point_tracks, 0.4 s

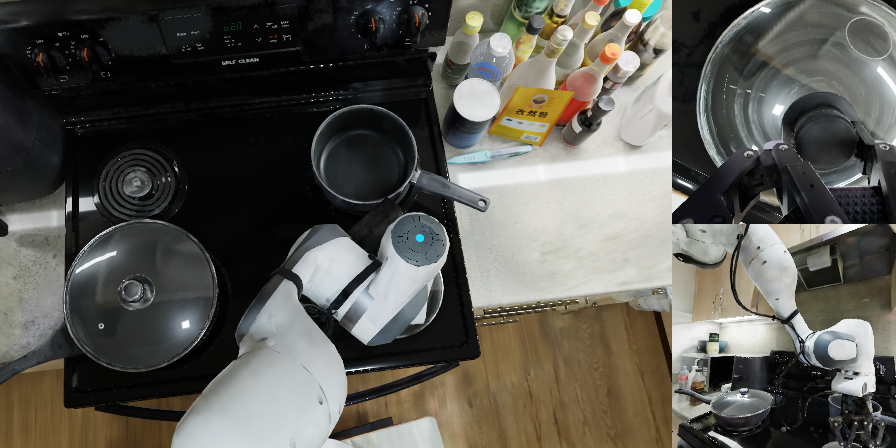R 105 109 1012, 1 27 96, 75 -64 17, 43. Camera 1044, 0 -26 -96
0: (401.3, 272.4, 0.896)
1: (381.6, 296.2, 1.007)
2: (407.0, 273.1, 1.017)

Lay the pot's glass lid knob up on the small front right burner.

0: (400.2, 273.3, 0.896)
1: (388.3, 289.3, 1.009)
2: (397.5, 280.9, 1.013)
